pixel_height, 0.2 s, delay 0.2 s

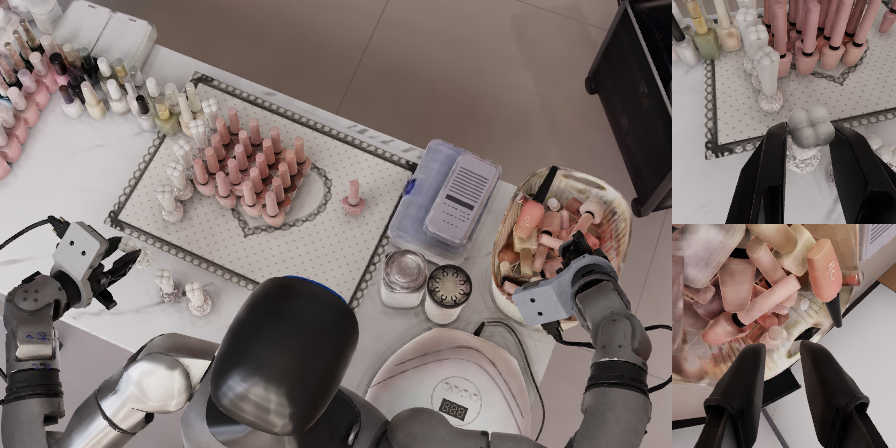R 303 1185 427, -1 77 63, -50 -55 67, 20. L -274 1206 442, 57 47 67, 77 -2 -64, 22. Camera 1320, 0 93 37, 100 0 0

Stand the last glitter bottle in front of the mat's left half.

R577245122503512503499 L116265090491495510478
